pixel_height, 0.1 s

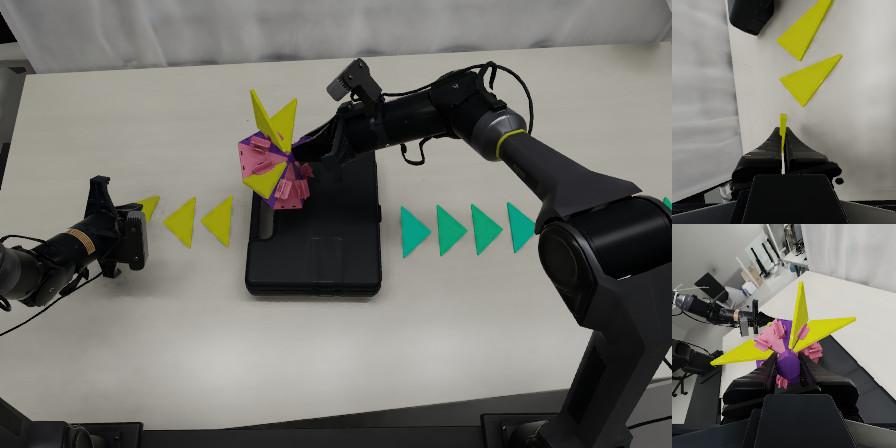R -18 569 404, -84 53 7, 33 42 84, 26. L -302 718 371, 25 61 75, -6 79 -62, 4. Camera 762, 4 90 44, 100 -4 0

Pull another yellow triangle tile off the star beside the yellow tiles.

R306147192500500500474 L135213043499499500496
